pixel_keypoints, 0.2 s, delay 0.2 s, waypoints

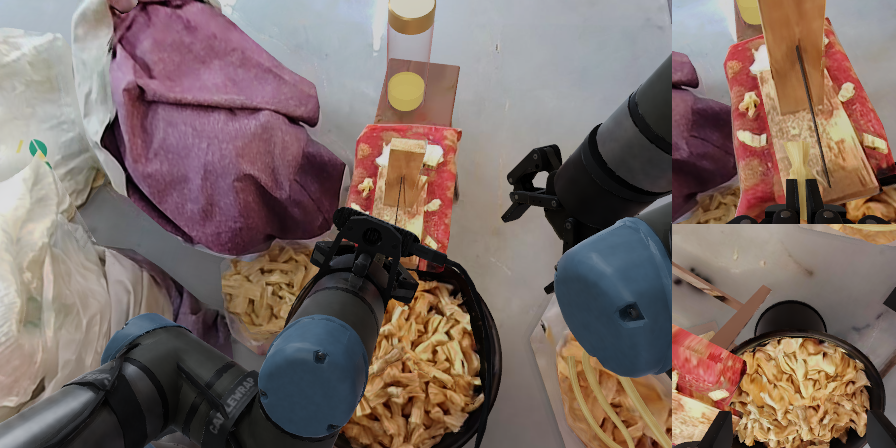R 216 32 549, -16 51 85, 35 83 -43, 87. L 50 36 645, 24 -27 93, 92 37 -13, 8. Camera 1058, -8 -44 -90

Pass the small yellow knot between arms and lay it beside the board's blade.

R757453500668481501719609499 L518593510553551506522532510
